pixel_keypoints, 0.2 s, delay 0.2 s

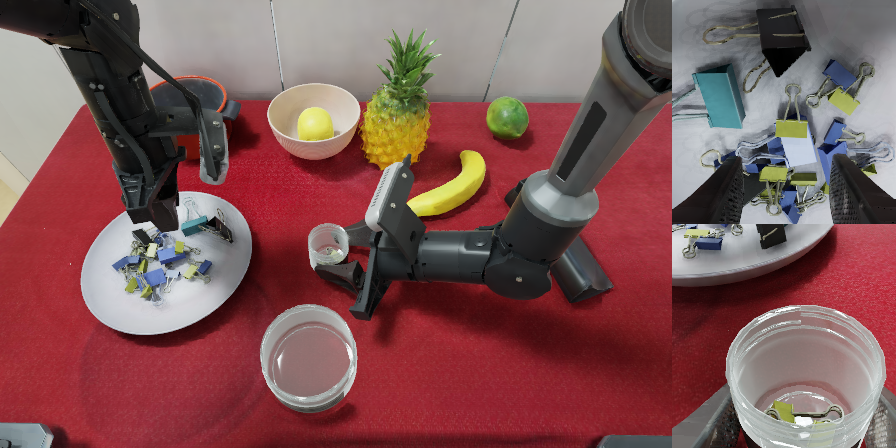R -4 39 507, -84 1 55, 35 -75 56, 51. L -205 -16 470, 0 69 72, 24 70 -67, 36. Camera 458, -1 -59 -81

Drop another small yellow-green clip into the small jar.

R583549499488575502505515497 L290356494326512487333461497
